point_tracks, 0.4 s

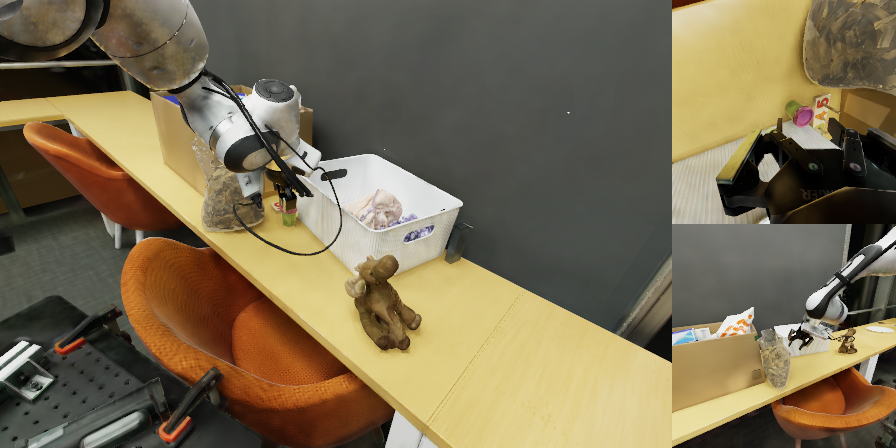R -141 -68 887, -10 48 87, -40 -82 40, 68. Camera 537, 7 -84 -53
0: (280.6, 170.1, 0.782)
1: (288.3, 211.9, 0.869)
2: (277.0, 185.2, 0.905)

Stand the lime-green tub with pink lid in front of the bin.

0: (287.0, 183.5, 0.850)
1: (296.1, 219.4, 0.941)
2: (282.5, 195.0, 0.973)
